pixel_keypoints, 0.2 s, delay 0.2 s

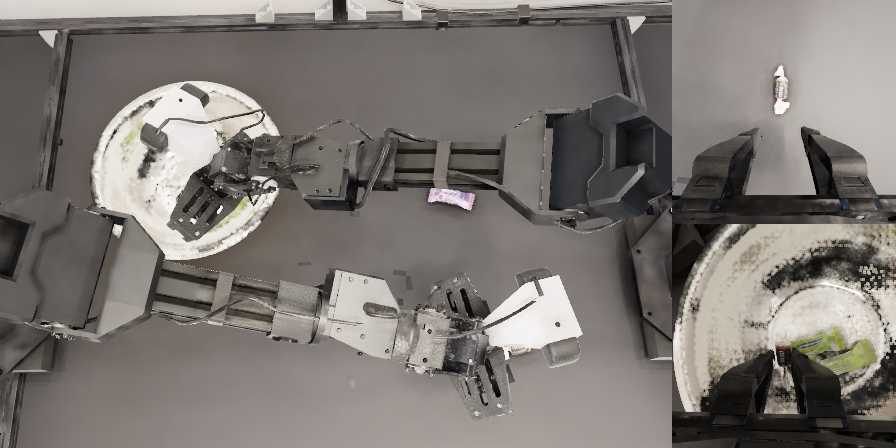R -191 -31 797, -58 15 80, 47 -74 48, 14. L 184 147 712, 50 21 84, 24 90 -37, 39. Camera 787, -2 -32 -95

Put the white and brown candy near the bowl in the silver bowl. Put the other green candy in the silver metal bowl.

R387434514333488501361436520 L620679500661718501646652499
